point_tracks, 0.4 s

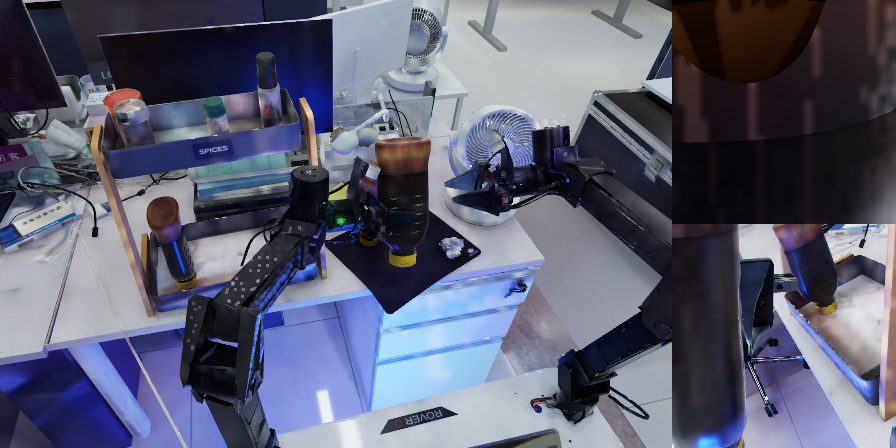R 220 -60 853, -98 13 13, 7 -37 92, 88. L 121 -23 829, 97 -10 21, 24 33 -91, 56. Camera 867, 0 -73 -69
0: (522.1, 182.2, 0.837)
1: (460.0, 201.0, 0.803)
2: (450.4, 183.0, 0.903)
10: (338.8, 218.0, 0.803)
11: (411.7, 218.2, 0.794)
12: (395.9, 205.0, 0.864)

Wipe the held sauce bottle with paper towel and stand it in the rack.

0: (527.5, 194.7, 0.862)
1: (460.4, 214.5, 0.860)
2: (463.6, 195.6, 0.954)
10: (328.5, 225.8, 0.788)
11: (395.0, 213.0, 0.812)
12: (385.3, 207.4, 0.843)
